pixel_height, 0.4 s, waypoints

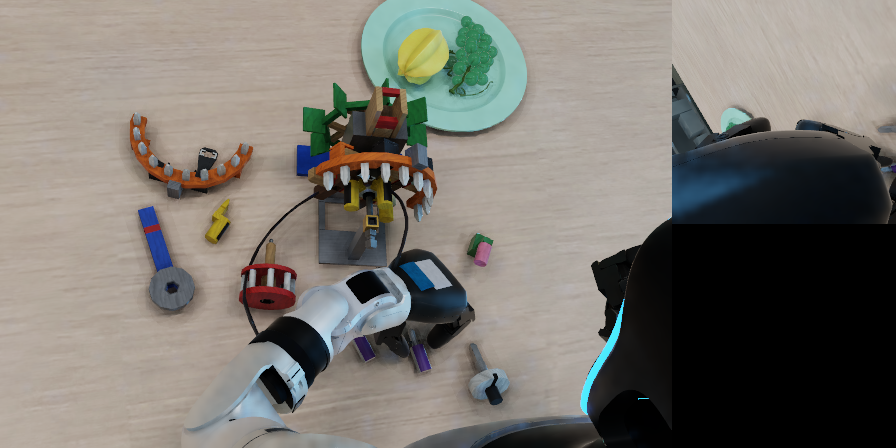R 393 546 217, 20 79 58, -37 61 -70, 22, tips -33 70 132, -34 98 125, -59 42 53. L 232 712 191, 15 87 -47, 95 0 30, 24, tips 25 67 118, 25 100 120, 54 44 49. Camera 728, 17 89 42, 98 -19 0

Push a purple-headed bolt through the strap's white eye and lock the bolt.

R624282183500501499505t500501500 L417348008499500500498t500501500i500500500
